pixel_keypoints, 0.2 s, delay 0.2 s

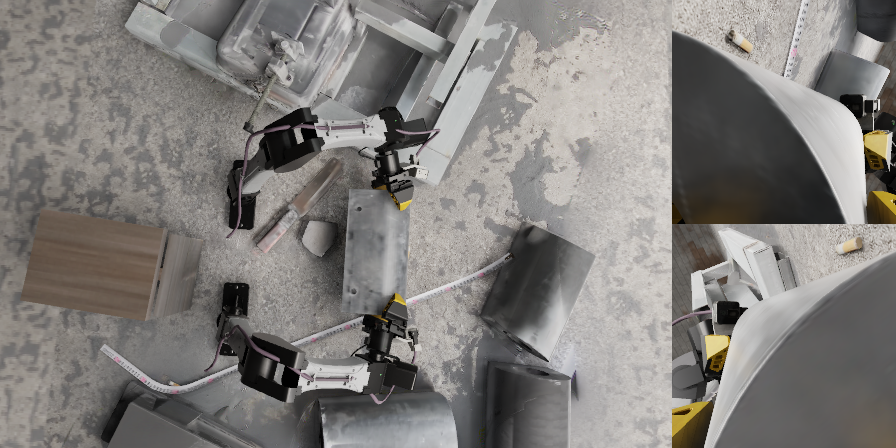R 136 194 1043, 28 -87 42, -40 29 87, 63. L 153 -55 1065, 21 91 35, 39 25 -89, 62. Camera 1188, 0 -10 -100

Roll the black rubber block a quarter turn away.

R550673496566599505550607494 L559403495572474507557464495
